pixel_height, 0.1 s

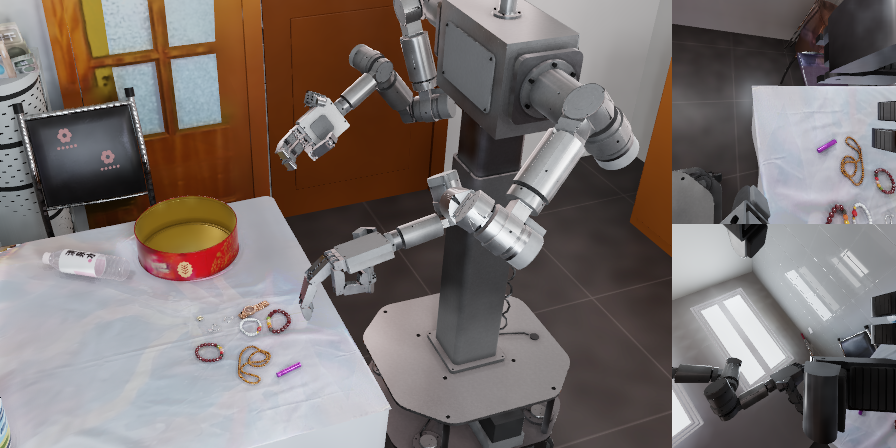R -57 884 1695, 4 -46 -89, 33 -83 45, 124, tips -60 -28 152, -102 -169 146, -78 -190 142, -6 -90 64. L 26 1089 1310, 9 99 -5, -72 3 -69, 129, tips -62 47 147, -94 190 126, -73 218 120, -11 105 32. Base. Camera 1271, 0 56 83, 100 0 0

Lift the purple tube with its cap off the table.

R312129387500500500501t500500500i499499500m500499500r500500500 L348298182500500500501t500500500i500500500m500500500r500500501 B510500501
